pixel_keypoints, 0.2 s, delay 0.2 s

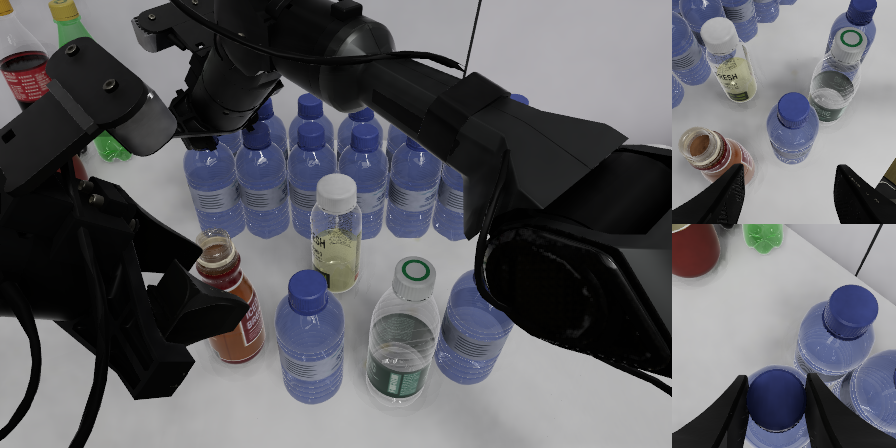R -150 -105 513, -48 18 86, 72 -48 50, 29. L -84 37 286, 50 25 83, 64 54 -55, 52. Camera 440, 1 -72 -70

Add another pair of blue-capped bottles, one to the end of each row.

R398283505354356512378341494 L142536495390656494331541502
